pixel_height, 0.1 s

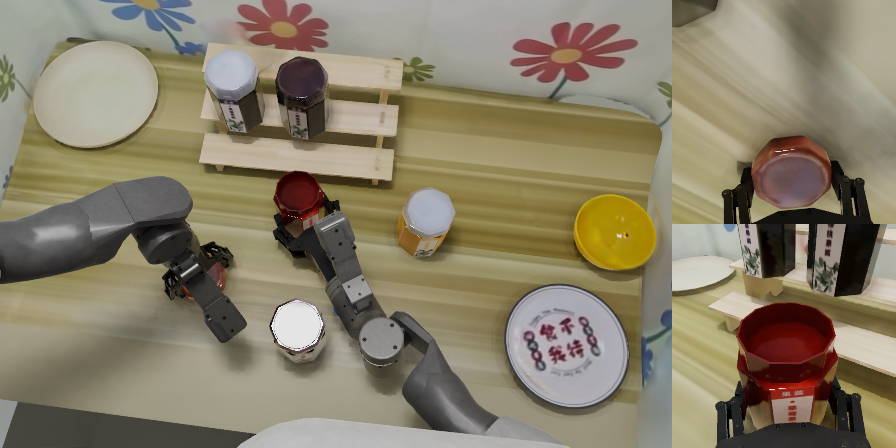R -53 849 326, -45 24 86, 89 0 46, 71. L -205 875 228, 0 100 0, -80 0 -60, 70. Camera 892, 0 94 34, 100 0 0

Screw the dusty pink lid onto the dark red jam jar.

R302211042500500500487 L202276019500500500487
